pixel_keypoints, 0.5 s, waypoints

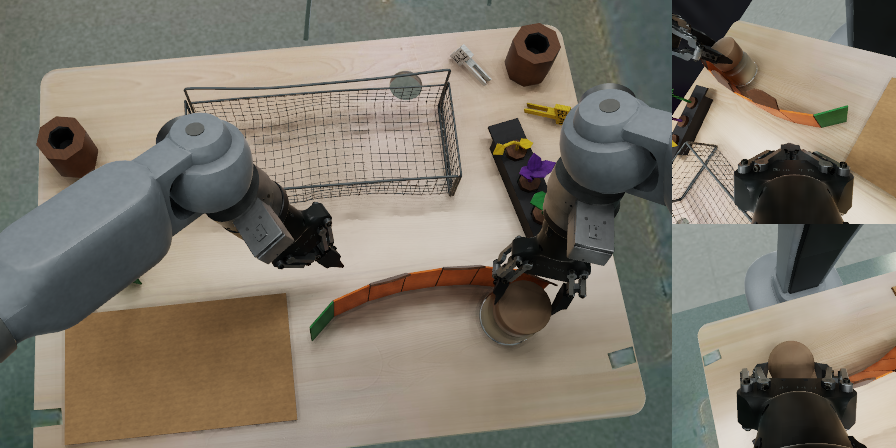R 237 104 1017, -12 63 77, -98 -22 2, 67. L 6 52 1056, 49 37 78, -74 66 15, 0. Camera 1077, 0 -33 -94

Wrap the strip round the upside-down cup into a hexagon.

R718539502729639502644610502 L456509500
